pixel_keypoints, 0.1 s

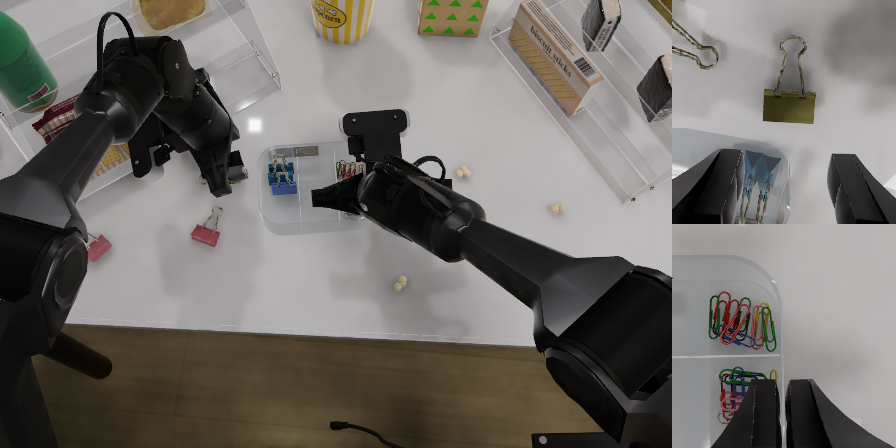R 49 -40 880, -3 -6 100, 100 -7 2, 2. L -129 -89 884, 24 29 92, -23 -91 35, 41. Camera 850, 0 -36 -93

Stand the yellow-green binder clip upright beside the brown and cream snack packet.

R549456500532454500546453500 L355333506390362506399430505
